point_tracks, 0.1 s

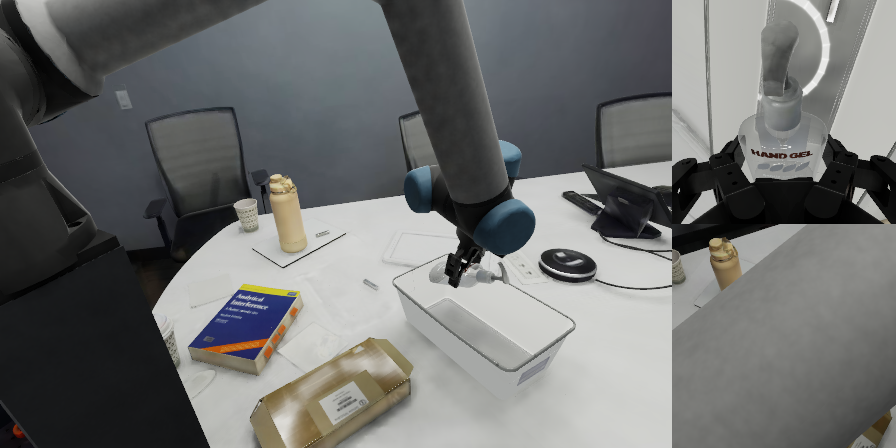R 280 106 804, 2 77 64, -75 44 -50, 68. Camera 645, -11 -88 -46
0: (476.3, 231.2, 0.727)
1: (475.5, 262.9, 0.825)
2: (452.5, 283.2, 0.782)

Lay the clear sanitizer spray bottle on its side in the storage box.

0: (481.1, 285.6, 0.752)
1: (464.6, 306.1, 0.856)
2: (450.3, 315.4, 0.835)
